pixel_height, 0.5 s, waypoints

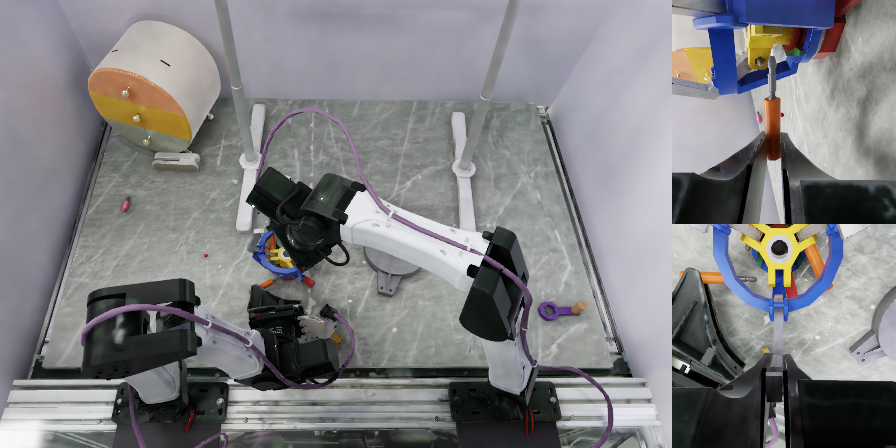R -27 799 392, -20 93 30, 80 -2 60, 9. L -114 892 367, -8 28 96, 16 95 -27, 11. Camera 954, 3 86 51, 100 -4 0

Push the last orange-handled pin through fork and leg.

R304260152499500500491 L261293062500500500489
